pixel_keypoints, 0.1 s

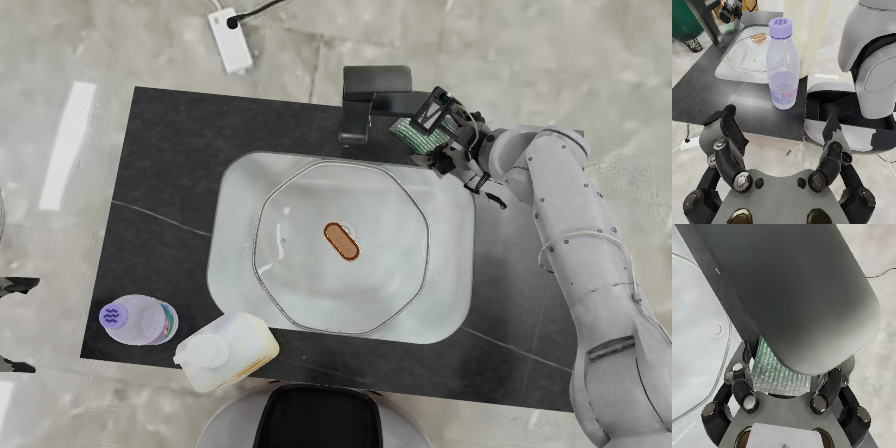R 163 -155 935, -53 -32 79, 59 -80 8, 98. L -411 139 745, 94 1 35, 7 98 -21, 106. Camera 900, 0 -22 -98

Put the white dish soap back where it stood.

R658401489584420490625336490 L119658500202724499206581501
